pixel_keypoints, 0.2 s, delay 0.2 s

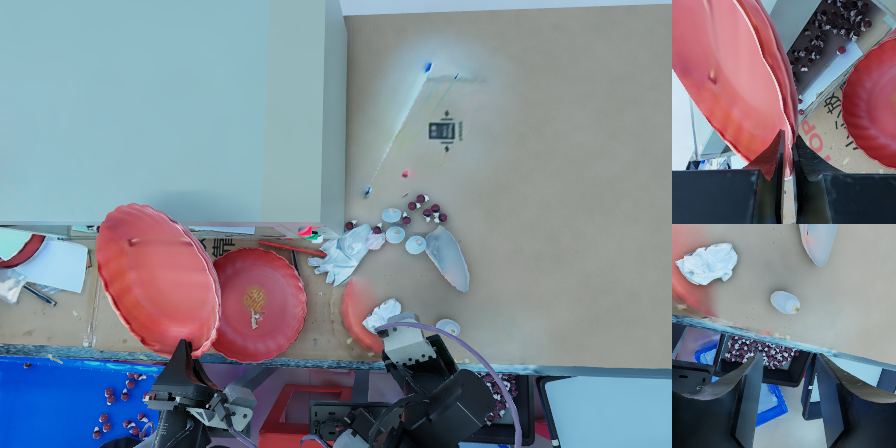R 161 221 717, 18 -44 88, 86 -37 -35, 43. L -227 189 654, 12 -87 47, 58 45 68, 5. Camera 987, -9 -13 -99

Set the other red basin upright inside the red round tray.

R598787500577705501615689499 L358815604379712633375703641
